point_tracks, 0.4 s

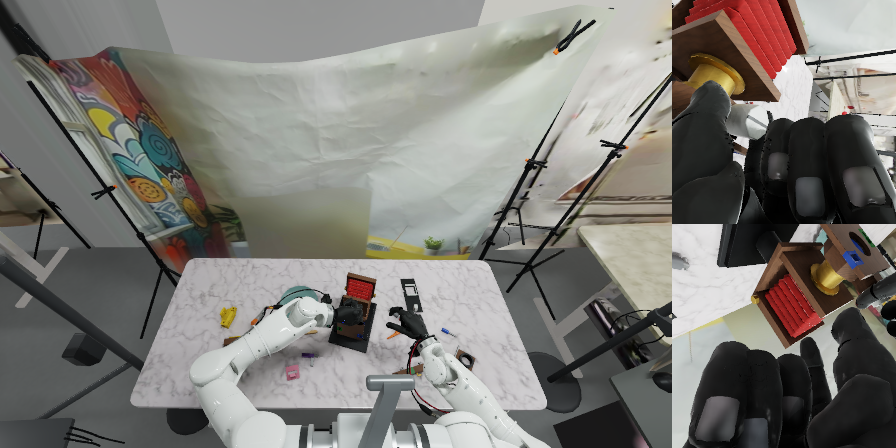R 206 360 1141, -94 -8 33, -29 70 -65, 26, tips 18 -136 208, 31 -156 193, 12 -122 113, 25 -126 115, 25 -115 98. L 63 327 1177, 8 3 100, 100 5 -8, 34, tips -18 145 192, -6 180 197, -9 130 109, -4 127 98, 8 126 85. Camera 1320, 1 -69 -73
0: (423.4, 325.5, 1.102)
1: (391.5, 313.9, 1.156)
2: (389.4, 324.9, 1.126)
3: (0.018, -0.136, 0.208)
4: (0.031, -0.156, 0.193)
5: (0.012, -0.122, 0.113)
6: (0.025, -0.126, 0.115)
7: (0.025, -0.115, 0.098)
10: (351.2, 316.4, 1.058)
11: (359.2, 308.3, 1.175)
12: (345.3, 307.3, 1.179)
13: (-0.018, 0.145, 0.192)
14: (-0.006, 0.180, 0.197)
15: (-0.009, 0.130, 0.109)
16: (-0.004, 0.127, 0.098)
17: (0.008, 0.126, 0.085)

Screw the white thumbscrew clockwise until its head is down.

0: (423.4, 325.5, 1.102)
1: (391.6, 313.6, 1.157)
2: (389.4, 325.1, 1.126)
3: (0.019, -0.137, 0.207)
4: (0.031, -0.155, 0.192)
10: (358.2, 316.4, 1.056)
11: (359.5, 306.7, 1.178)
12: (345.2, 309.7, 1.171)
14: (-0.006, 0.180, 0.196)
